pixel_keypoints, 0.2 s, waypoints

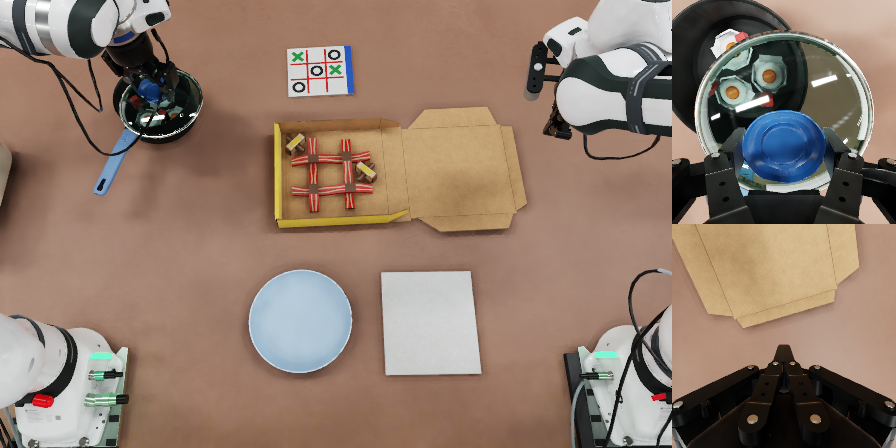R 403 -177 981, 3 35 94, 24 -91 33, 0. L -360 -264 1041, 3 39 92, 95 27 -14, 63. Camera 1032, -1 -36 -93

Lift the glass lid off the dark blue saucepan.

R739304500 L309302465341362473321353466
